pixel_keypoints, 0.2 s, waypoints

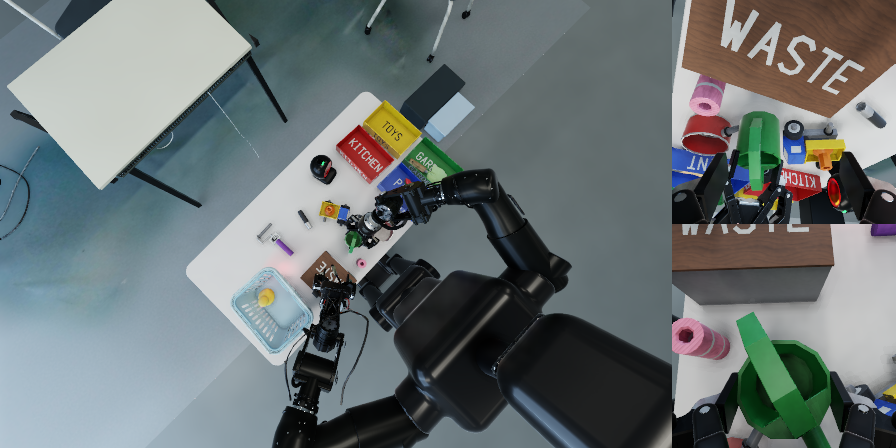R 72 61 932, -35 44 83, -71 -70 7, 69. L 1 181 849, 9 -41 91, -97 -25 -1, 83. Camera 1047, 0 -10 -100

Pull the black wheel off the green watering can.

R532503493522528497514516492 L497607500486568500515580500
